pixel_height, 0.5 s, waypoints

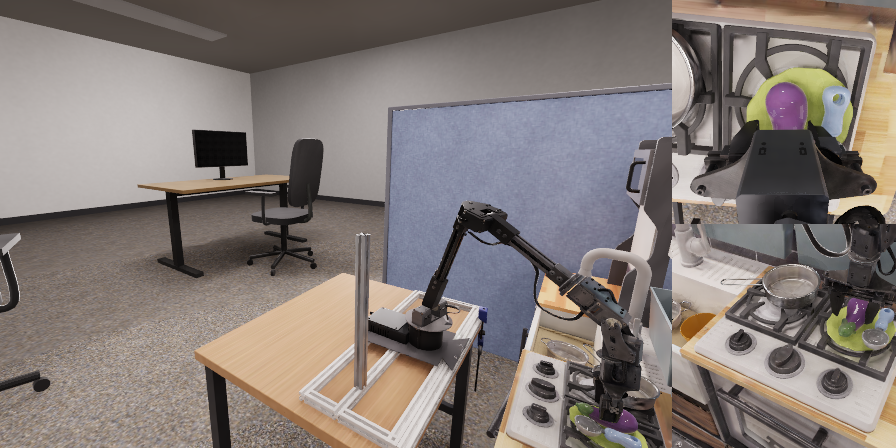R 453 417 464, 8 100 -4, -51 1 -86, 40. Camera 477, 0 22 98, 100 0 0

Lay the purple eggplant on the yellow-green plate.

R576349144497501498499
